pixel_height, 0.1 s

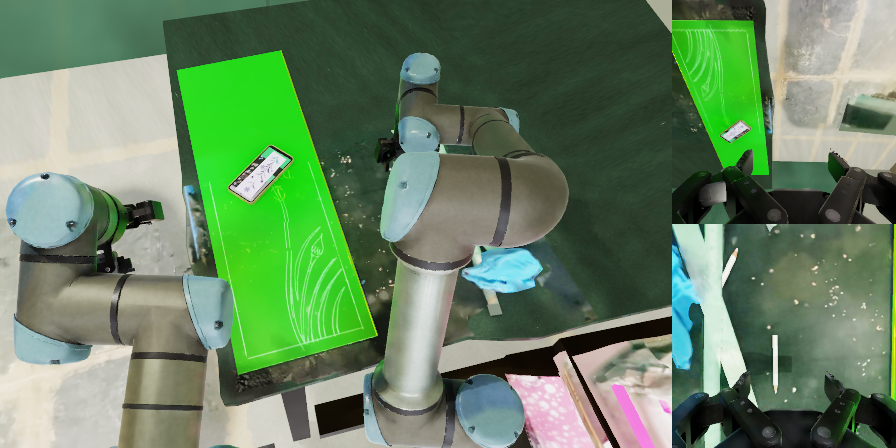R 179 1109 832, 0 100 -1, -98 0 -22, 88. L -323 756 452, -15 87 47, -96 -1 -27, 87. Camera 1180, 1 86 52, 100 -1 0

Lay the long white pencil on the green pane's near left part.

R412170056500498500500
